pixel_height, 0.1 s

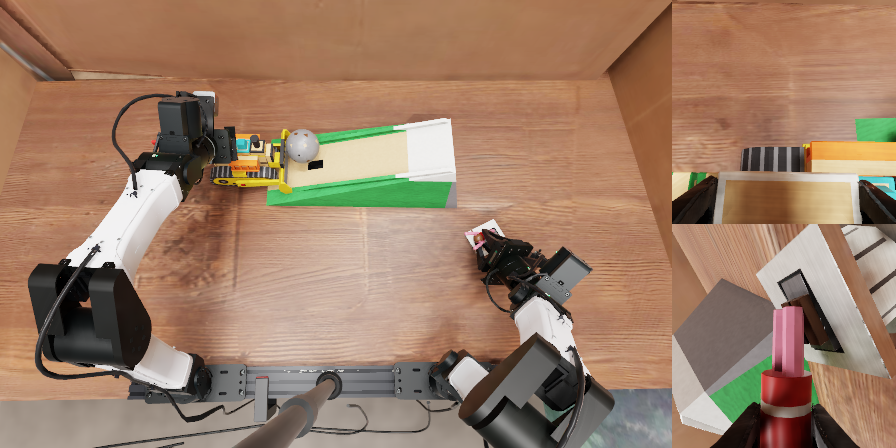R 313 770 235, -26 54 80, -27 75 -60, 21. L -254 694 435, 1 71 70, 100 0 -2, 63. Camera 850, 0 95 33, 100 0 0

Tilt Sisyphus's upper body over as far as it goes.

R488234088491501522479 L217137156500500500459
